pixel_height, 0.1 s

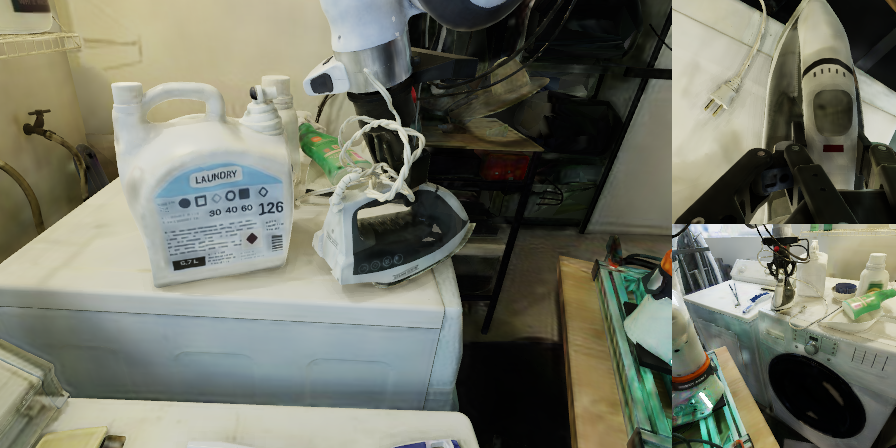R 108 231 532, 32 94 15, 39 2 -92, 35. Camera 358, 2 48 88, 100 -4 0

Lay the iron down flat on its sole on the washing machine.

R403197119498500500465
